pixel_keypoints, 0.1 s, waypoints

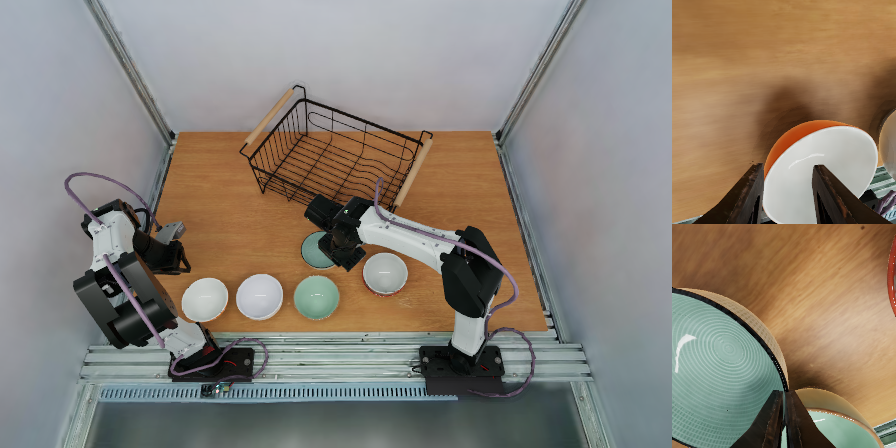R 4 92 939, -12 42 90, 72 66 -22, 3. L -386 114 921, 30 47 83, 95 -15 -26, 28. Camera 962, 0 -50 -86

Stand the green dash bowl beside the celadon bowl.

R500528525492547524496553526 L313538500355566500339569500
